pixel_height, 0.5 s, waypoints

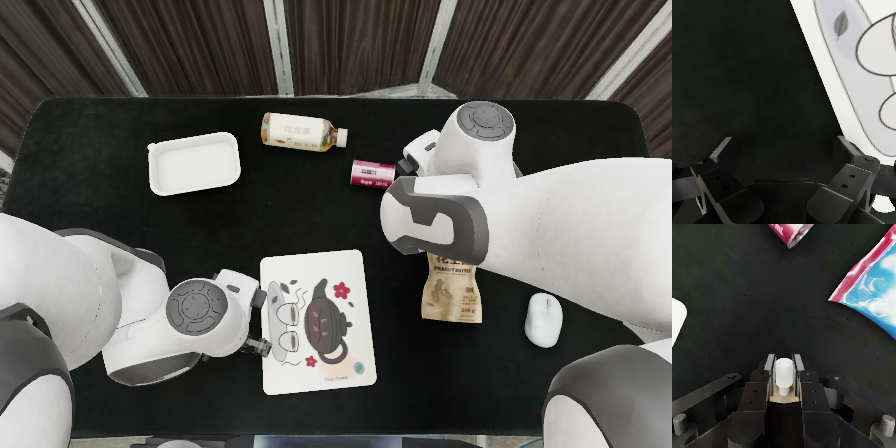R 185 784 317, 0 100 0, 82 0 58, 16. L -186 863 104, -6 100 0, 94 6 -32, 85. Camera 872, 1 93 37, 100 -1 0

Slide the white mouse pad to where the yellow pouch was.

R431220088500500500485 L246344009500494500501
